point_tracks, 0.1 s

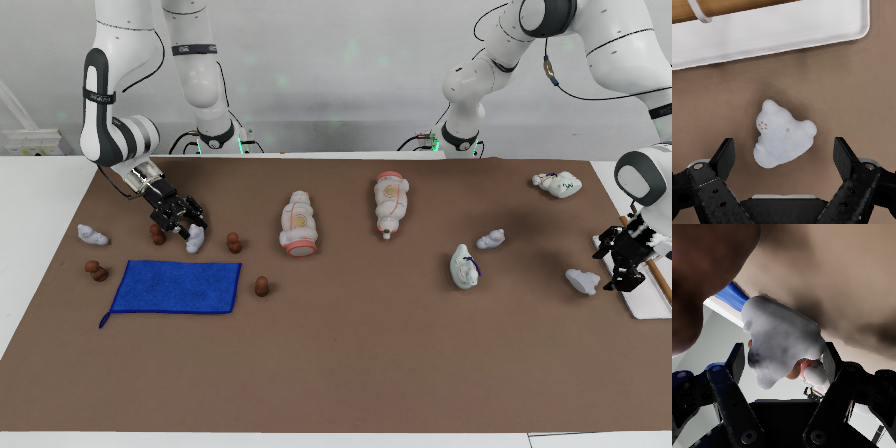R -377 20 1021, 68 73 2, 33 -33 88, 70. L 649 120 928, -2 59 81, -12 80 -59, 84. Camera 875, 2 -60 -80
0: (165.2, 198.9, 1.019)
1: (184.5, 237.6, 0.981)
2: (206.7, 225.9, 1.060)
10: (633.5, 246.5, 0.831)
11: (607.9, 292.5, 0.897)
12: (595.3, 255.0, 0.959)

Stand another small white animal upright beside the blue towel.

0: (165.6, 197.0, 1.016)
1: (183.2, 237.0, 0.973)
2: (208.7, 223.2, 1.066)
10: (621.7, 256.6, 0.863)
11: (598.0, 300.2, 0.929)
12: (586.2, 263.5, 0.990)
